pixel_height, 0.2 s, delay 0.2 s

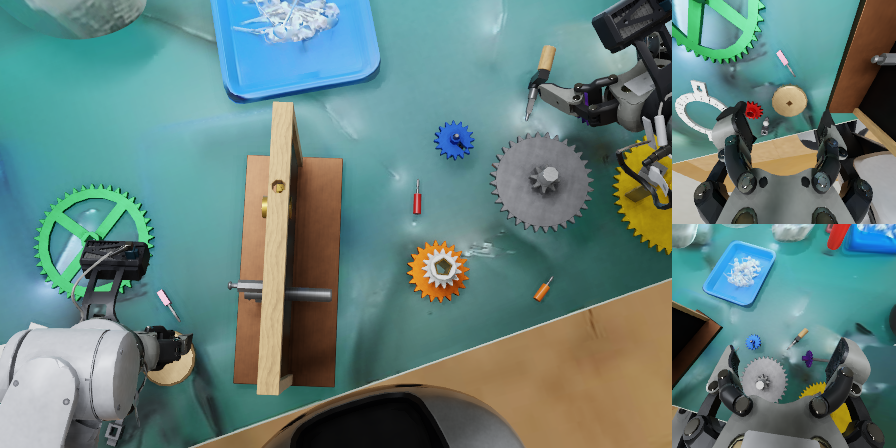R 274 714 314, -43 60 68, 85 0 53, 121. L -229 854 11, -1 99 13, 100 1 -2, 88. Camera 946, 0 98 18, 100 0 0

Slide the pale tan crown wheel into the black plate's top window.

L159357067487503500501
